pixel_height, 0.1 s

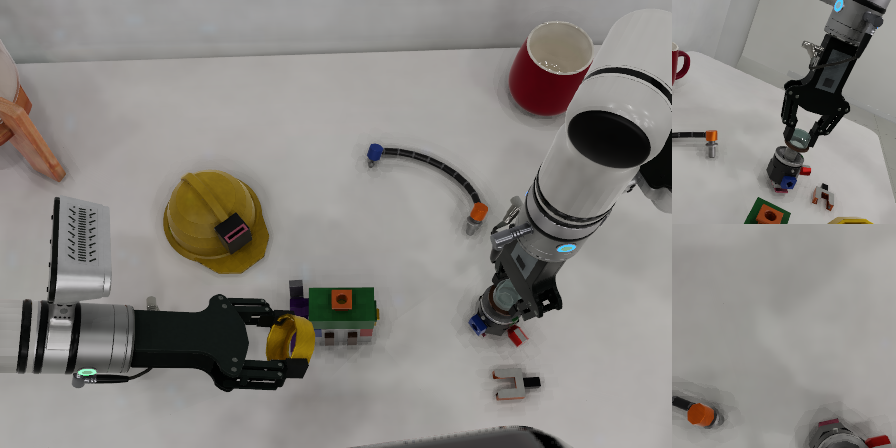R 173 684 251, 0 100 -1, 38 0 -92, 28. L -47 645 188, 91 40 9, 24 -36 -90, 50. Camera 775, 0 90 43, 100 0 0

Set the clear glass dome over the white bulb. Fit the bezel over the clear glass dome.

R512291090500500500487 L290342136500498494488
